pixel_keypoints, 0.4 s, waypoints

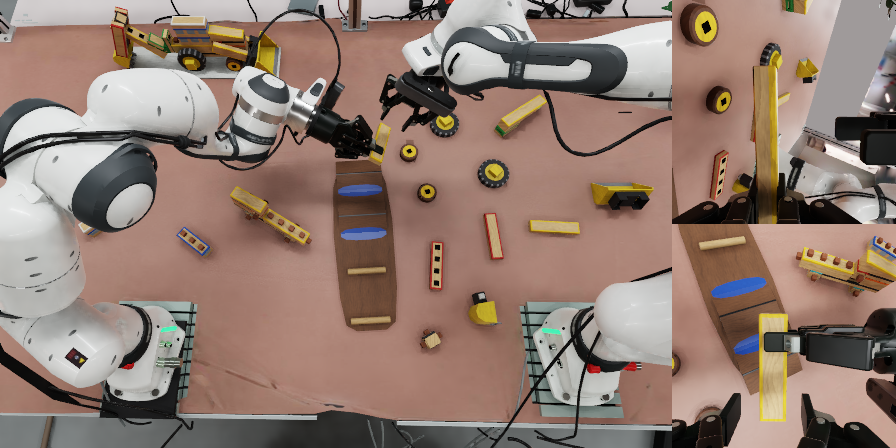R 136 -240 935, -38 45 81, -89 -43 -18, 54. L 97 -172 965, 89 42 18, 38 -47 -80, 17. Camera 1057, -3 -31 -95

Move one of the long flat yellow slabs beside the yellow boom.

R586290500569357498545336499 L495359496541390504537397491
